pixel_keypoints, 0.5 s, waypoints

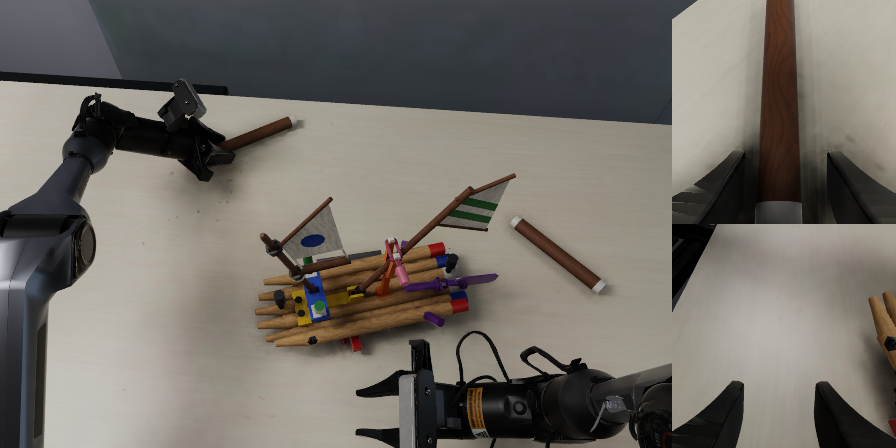R 40 230 639, -85 18 49, 6 -90 43, 38. L -207 -137 949, 67 5 74, 49 72 -49, 43. Camera 734, 0 -55 -83

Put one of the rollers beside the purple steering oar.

R628780500532822498533742501 L328369503396404502381368504
